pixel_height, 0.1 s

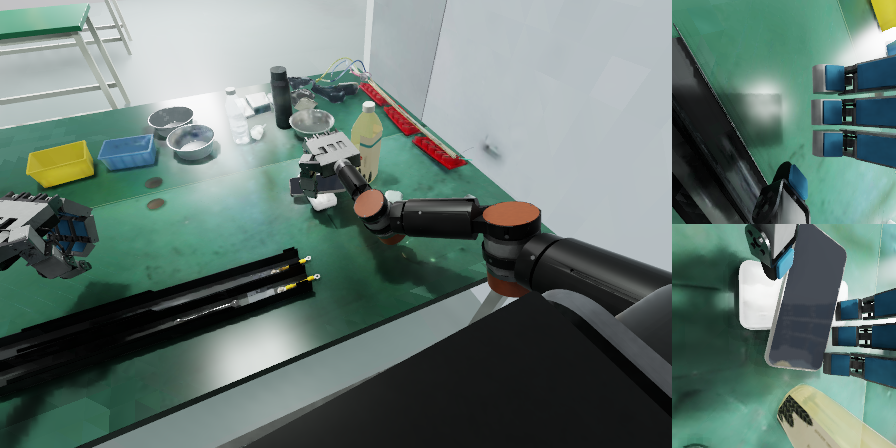R -56 576 694, 0 100 5, -20 5 -98, 59, tips -99 -51 144, -117 -137 144, -87 -149 140, -51 -150 132. L -481 491 368, 4 100 2, -42 0 91, 16, tips -100 71 132, -89 99 125, -62 112 121, -35 125 114. Base. Head -26 47. Camera 616, 0 73 68, 100 0 0

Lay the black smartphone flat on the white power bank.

R316183040500500500498t500499500i500500500m500499500r500500500 L084259125500500500501t500500500i500499500m500499499r500499499 B500500500 E500500
